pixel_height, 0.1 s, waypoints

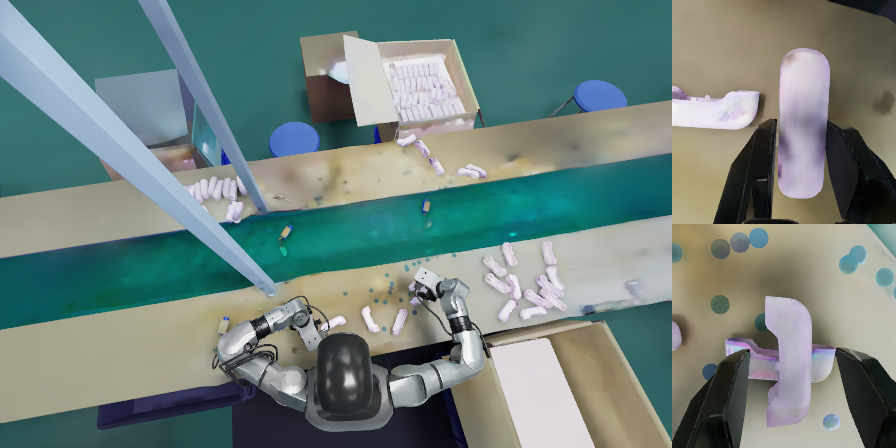R 284 1039 213, -33 92 23, 57 0 82, 47. L -99 1051 64, 18 93 -32, -86 0 -51, 26. Camera 1117, -1 92 40, 100 2 0

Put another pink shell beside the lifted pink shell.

R423288078500500500499 L311334066500499500489
